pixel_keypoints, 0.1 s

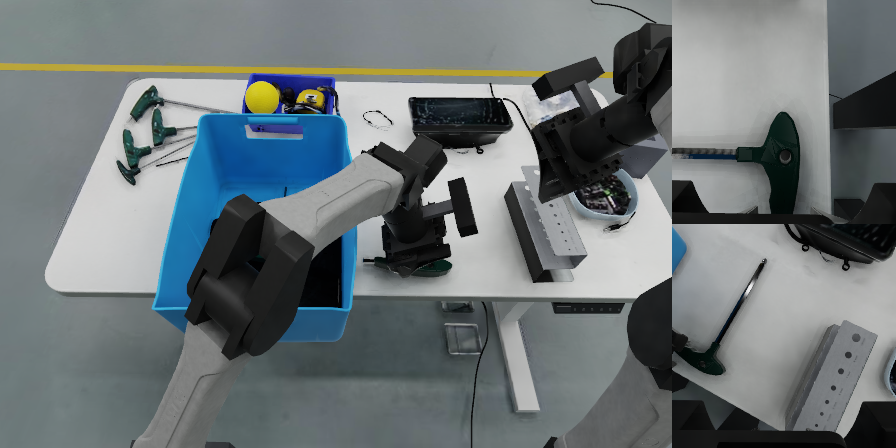R 330 -47 641, -22 23 95, 89 -36 29, 40. L 117 67 754, 43 55 72, 0 80 -61, 46. Camera 685, 2 -58 -82

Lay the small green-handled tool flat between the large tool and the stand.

R776407492692462490723441495 L545461342577540380570480375
